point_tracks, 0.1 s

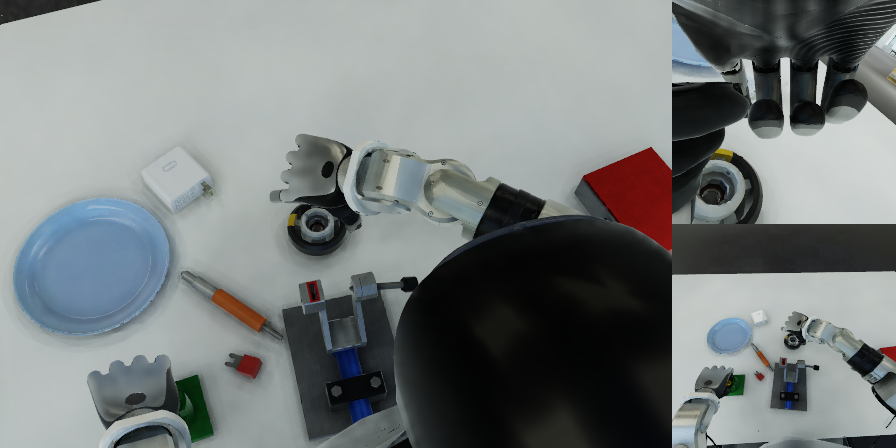R -15 -22 771, 9 34 94, 91 36 -22, 80, tips -15 -45 139, -18 -143 132, 5 -76 88, 19 -80 85, 30 -85 75. L -169 181 675, 0 51 86, -35 -80 48, 24, tips -2 77 134, -4 115 134, 7 79 84, 22 81 85, 36 82 77. Camera 714, 0 -50 -86
0: (309.0, 158.3, 0.659)
1: (283.1, 188.6, 0.782)
2: (363.7, 220.1, 0.760)
3: (-0.015, -0.045, 0.139)
4: (-0.018, -0.143, 0.132)
5: (0.005, -0.076, 0.088)
6: (0.019, -0.080, 0.085)
7: (0.030, -0.085, 0.075)
10: (132.1, 367.7, 0.572)
11: (157.8, 387.8, 0.685)
12: (168.2, 429.7, 0.664)
13: (-0.002, 0.077, 0.134)
14: (-0.004, 0.115, 0.134)
15: (0.007, 0.079, 0.084)
16: (0.022, 0.081, 0.085)
17: (0.036, 0.082, 0.077)

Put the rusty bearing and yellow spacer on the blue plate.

0: (338.2, 157.9, 0.659)
1: (312.5, 187.1, 0.784)
2: (388.1, 221.3, 0.759)
4: (-0.017, -0.141, 0.132)
10: (127.7, 362.9, 0.560)
11: (157.6, 395.3, 0.668)
12: (162.4, 414.7, 0.658)
